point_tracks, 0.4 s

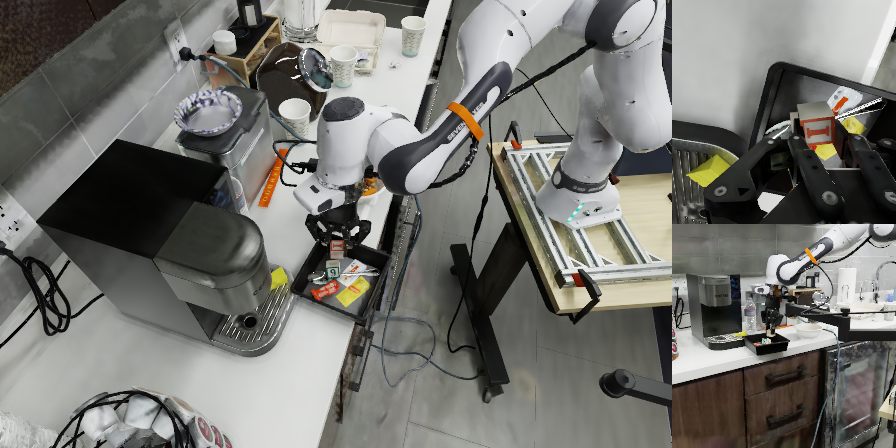R 3 56 912, -3 70 71, 99 13 -9, 32. Camera 833, 0 -60 -80
0: (339.2, 209.7, 0.826)
1: (325.5, 247.7, 0.914)
2: (348.9, 251.0, 0.910)

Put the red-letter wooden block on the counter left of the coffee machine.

0: (344.3, 244.2, 0.736)
1: (331.4, 282.4, 0.823)
2: (339.2, 288.2, 0.816)
